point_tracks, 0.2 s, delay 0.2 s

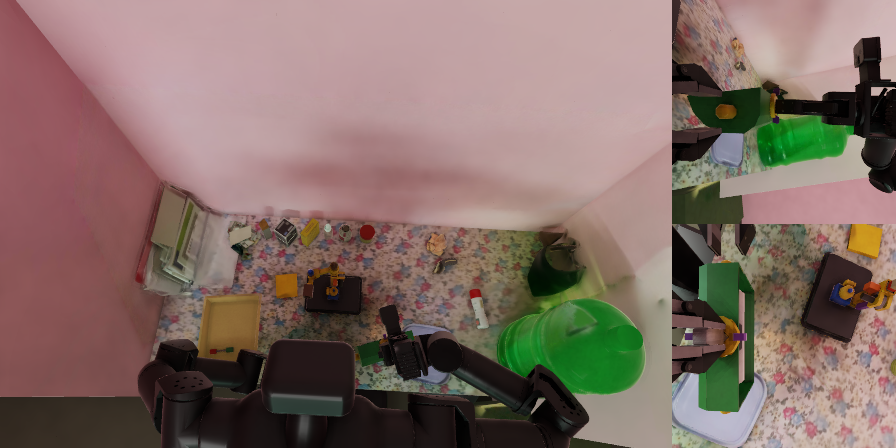R 155 362 1159, -7 19 98, 96 -25 12, 16. L 18 422 1206, 96 -25 13, 27 94 -19, 34. Camera 1399, 1 -40 -92
0: (398.0, 352.4, 1.041)
1: (382.9, 348.7, 1.156)
2: (394.4, 345.1, 1.161)
10: (303.9, 373.6, 1.191)
11: (344.3, 370.7, 1.201)
12: (339.4, 353.0, 1.211)

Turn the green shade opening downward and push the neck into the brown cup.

0: (398.0, 352.4, 1.041)
1: (385.6, 347.9, 1.157)
2: (392.0, 345.9, 1.160)
10: (306.8, 372.7, 1.192)
11: (347.1, 370.0, 1.201)
12: (342.2, 352.0, 1.211)
